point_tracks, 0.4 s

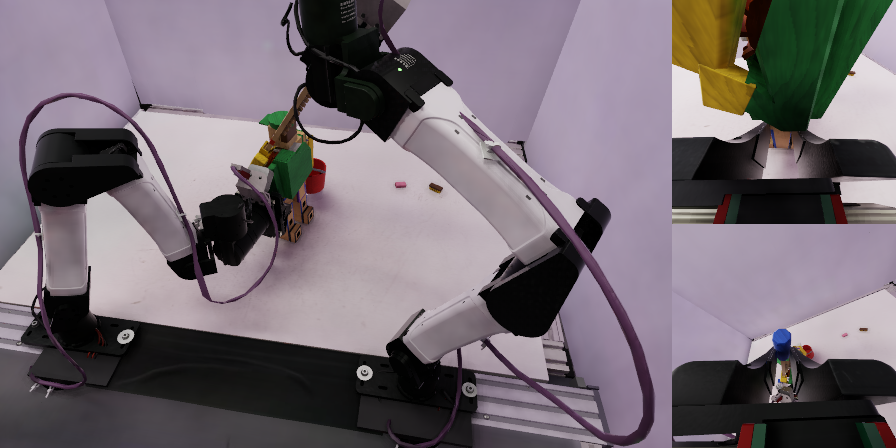R -3 -253 625, 11 -65 75, 84 46 28, 22. L -118 -42 920, 39 -64 66, 92 26 -29, 32. Camera 727, 0 -70 -71
0: (323.3, 81.8, 0.534)
1: (321.5, 39.6, 0.619)
2: (346.2, 56.4, 0.631)
10: (251.1, 242.2, 0.841)
11: (291.2, 207.3, 0.913)
12: (269.6, 201.3, 0.928)

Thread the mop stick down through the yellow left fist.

0: (313.2, 95.3, 0.553)
1: (316.8, 54.6, 0.639)
2: (334.8, 66.7, 0.648)
10: (252.6, 243.1, 0.844)
11: (290.3, 208.6, 0.920)
12: (273.9, 203.6, 0.931)
